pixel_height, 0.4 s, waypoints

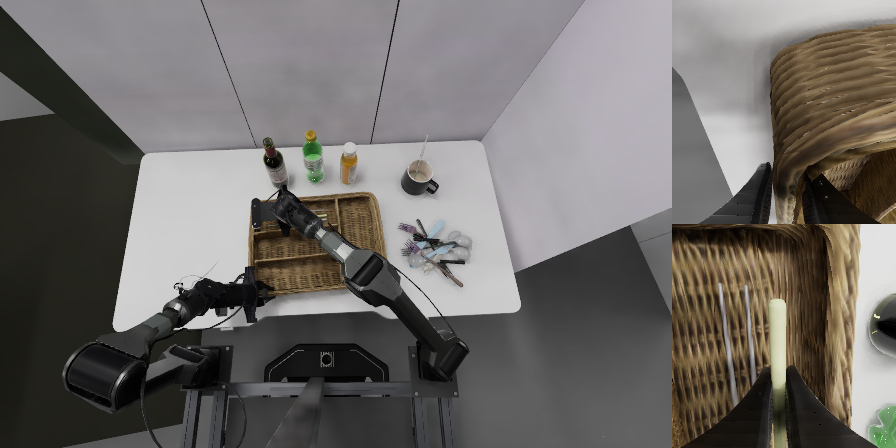R -157 944 387, -19 93 31, -6 -33 94, 6. L -182 944 142, 52 84 16, -9 -13 99, 17. Camera 1012, 1 94 35, 100 -1 0

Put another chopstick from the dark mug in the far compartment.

R284214046501501498494 L269293068500500500491
